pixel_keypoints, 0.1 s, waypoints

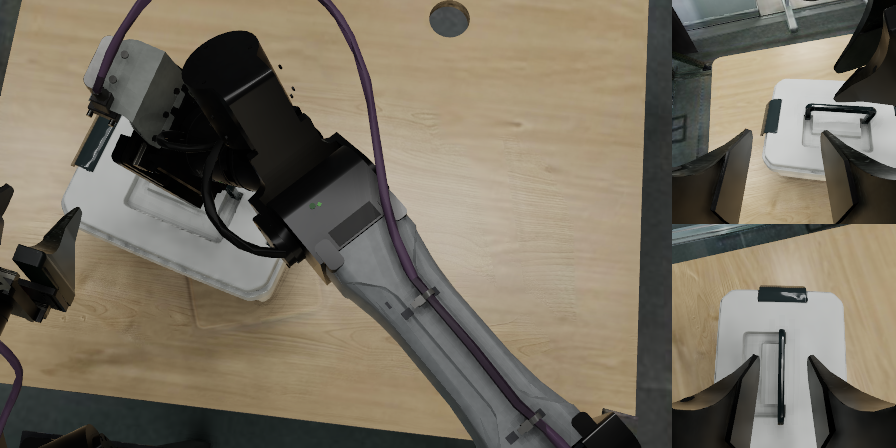R -159 -74 733, -79 -22 58, 37 -91 16, 39. L -249 -13 673, 27 -88 38, 96 29 0, 56. Camera 949, 0 -23 -97

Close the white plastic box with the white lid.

R426412486315427489344333492 L143679499243494499161457499
